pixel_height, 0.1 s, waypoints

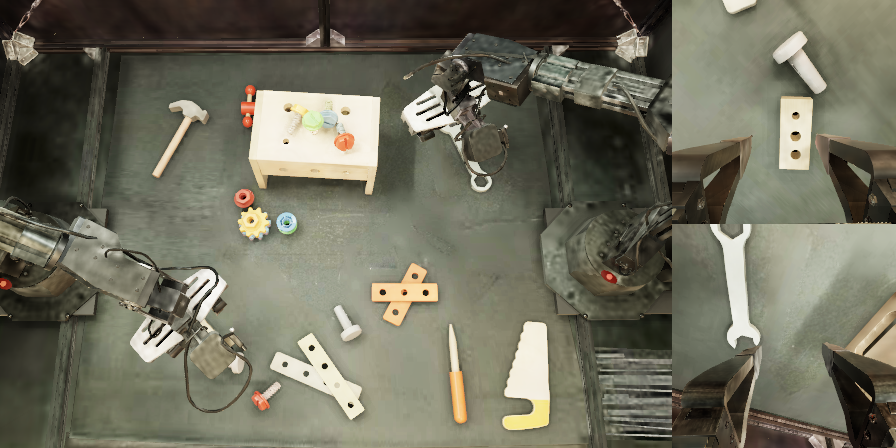R 172 843 433, -1 100 0, -89 -1 -45, 54. L -210 872 108, 13 99 -10, -69 2 -72, 51. Camera 932, 0 95 30, 100 0 0

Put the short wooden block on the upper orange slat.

R437130088500500499501 L197327043501503502501
